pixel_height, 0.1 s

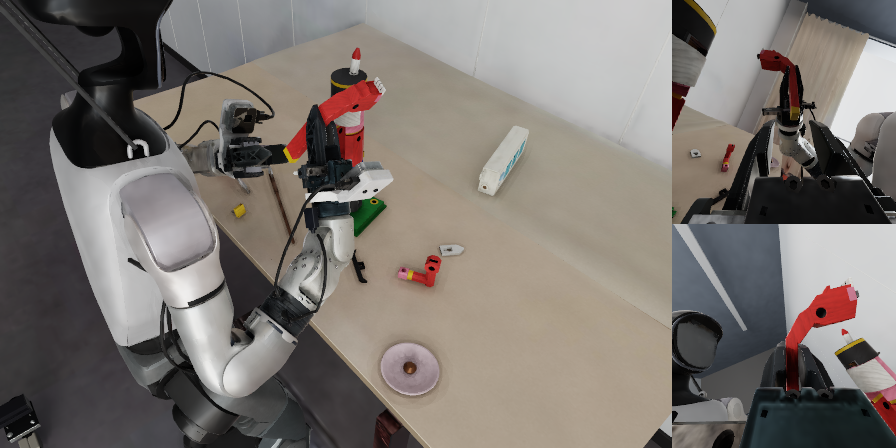R -21 341 567, -12 -77 62, 69 39 61, 11. L -84 422 597, 71 -47 -53, -70 -37 -61, 39. Camera 624, 0 69 73, 100 0 0

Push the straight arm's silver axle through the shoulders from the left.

R313124265490493500489 L271151186509498506503
